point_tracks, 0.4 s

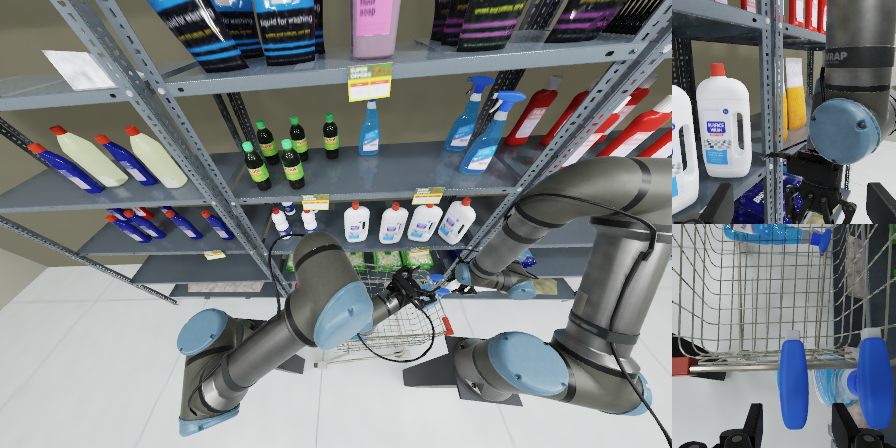R 559 300 908, -32 63 71, -4 -75 66, 50. L 340 193 686, 88 -35 32, 47 64 -61, 87. Camera 479, -7 -65 -75
0: (472.5, 275.3, 0.823)
1: (455.1, 293.4, 0.885)
2: (448.7, 279.3, 0.931)
10: (404.0, 292.1, 0.648)
11: (441.1, 289.5, 0.654)
12: (418.3, 265.6, 0.719)

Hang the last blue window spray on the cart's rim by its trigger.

0: (473.9, 274.3, 0.816)
1: (456.3, 292.6, 0.878)
2: (449.8, 278.5, 0.924)
10: (404.0, 292.2, 0.658)
11: (440.1, 289.8, 0.667)
12: (417.5, 266.5, 0.733)
